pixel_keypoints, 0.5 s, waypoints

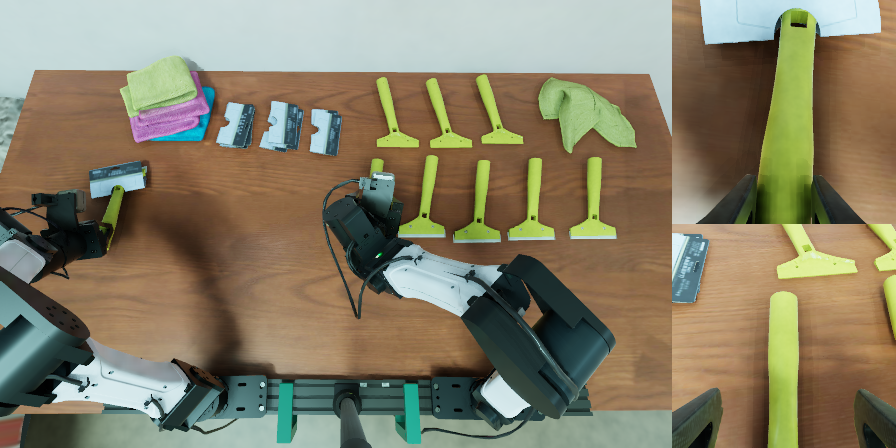R 78 -53 775, 15 -59 80, 99 16 -7, 65. L -484 11 780, 2 -30 95, 99 -12 -6, 26. Camera 794, 1 -34 -94

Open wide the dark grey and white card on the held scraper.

R533515500516457500560466500 L245511442307488442299482444
